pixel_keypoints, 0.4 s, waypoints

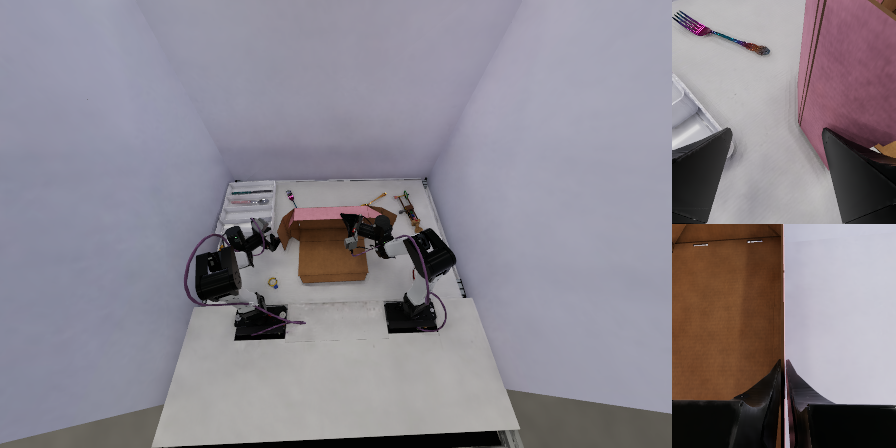R 27 -32 940, -94 -29 19, 2 -61 -80, 3. L -284 44 1005, 60 -50 62, 78 53 -33, 82. Camera 957, 1 -54 -84

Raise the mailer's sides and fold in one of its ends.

R533501500506491495506488506 L431535501460522501442503503
